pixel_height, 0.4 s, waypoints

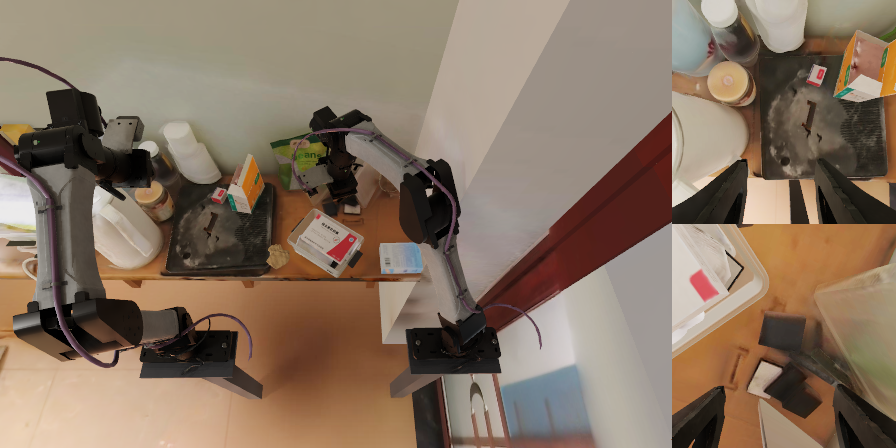R -1 803 562, -14 99 3, -40 -9 91, 60. L -387 599 458, -3 86 51, 100 2 2, 36. Camera 922, 1 87 50, 100 -1 0

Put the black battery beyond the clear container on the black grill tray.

R332193102497502501501 L141177320496498500501
